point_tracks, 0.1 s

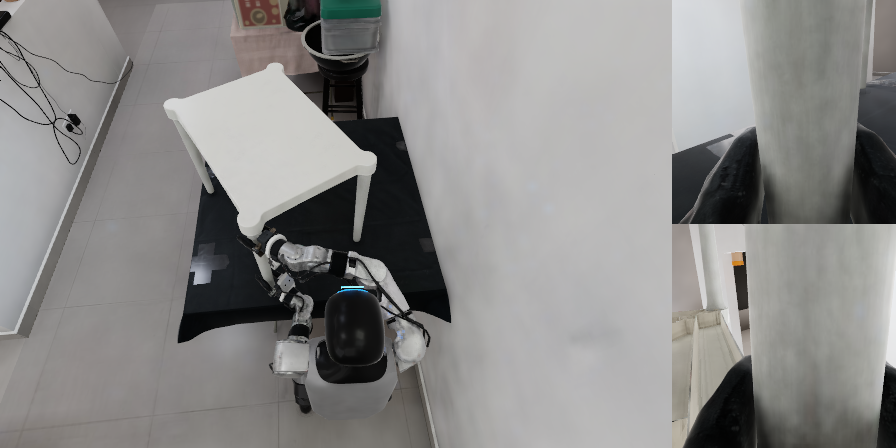R -236 21 945, -81 -37 44, -57 68 -47, 40. L -237 161 1146, -80 -57 18, 57 -66 49, 32. Camera 1159, -1 -55 -84
0: (281.7, 250.1, 0.892)
1: (256.0, 224.4, 0.960)
2: (240.7, 239.7, 0.931)
10: (292.2, 295.7, 1.124)
11: (268.7, 267.8, 1.159)
12: (258.1, 279.3, 1.133)

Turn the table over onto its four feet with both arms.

0: (281.5, 255.0, 0.915)
1: (253.5, 232.6, 0.976)
2: (248.3, 237.5, 0.967)
10: (296.3, 298.7, 1.141)
11: (271.4, 273.6, 1.173)
12: (267.1, 277.8, 1.165)
